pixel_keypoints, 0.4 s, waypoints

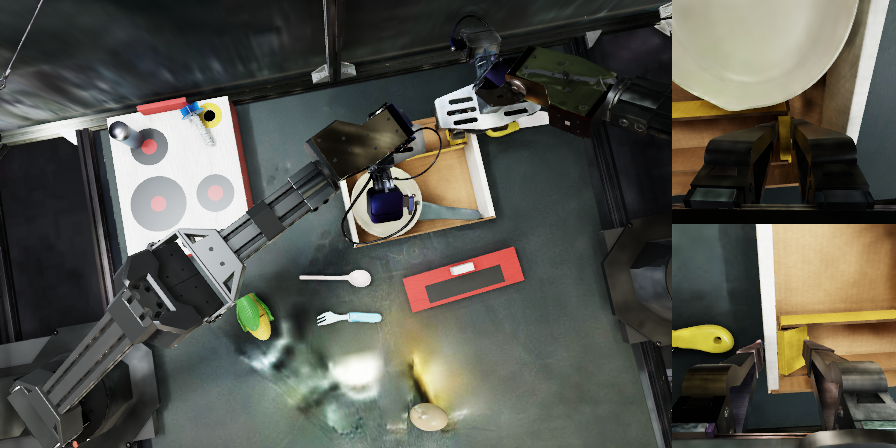R 209 -153 744, -6 9 99, -98 18 -7, 30. L 43 -116 758, -9 2 100, -98 18 -9, 7. Camera 767, 0 -7 -100

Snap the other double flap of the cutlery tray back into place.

R654328511638360509612367509 L538373499521397499532394498
